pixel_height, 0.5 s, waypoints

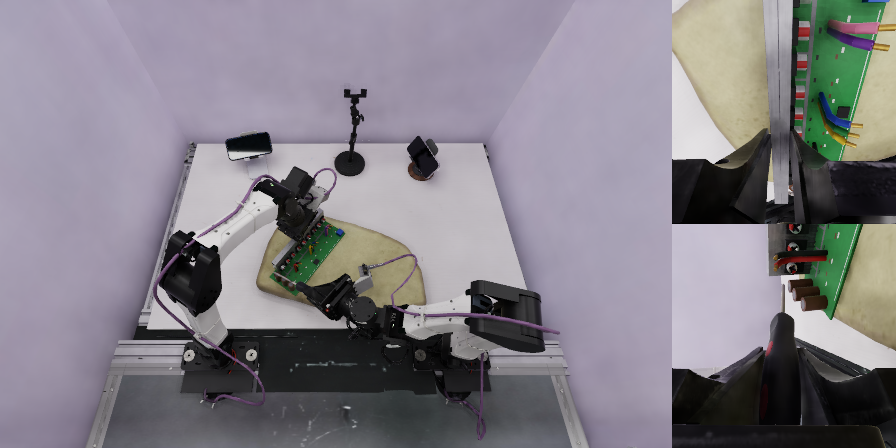R -61 839 288, -72 26 65, 24 96 -13, 28. L -109 856 464, 18 95 25, 82 -1 -57, 16. Camera 970, 0 86 51, 100 0 0

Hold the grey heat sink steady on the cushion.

R317296136499504503472 L295246093489499505484
